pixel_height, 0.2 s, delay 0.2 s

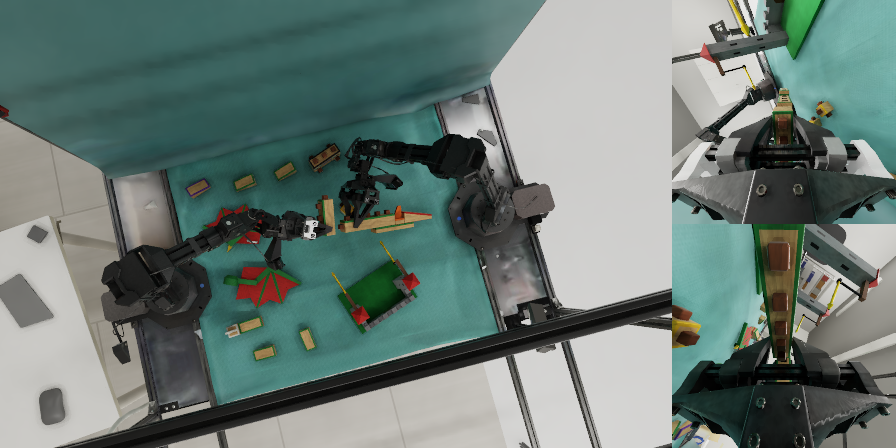R 60 1359 169, -16 18 -97, 44 -87 -23, 31. L -18 1321 150, 88 47 -6, -44 87 22, 31. Camera 1495, 1 99 12, 100 -1 0

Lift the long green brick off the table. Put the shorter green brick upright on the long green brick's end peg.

R353223142499501500469 L326229175500500499469
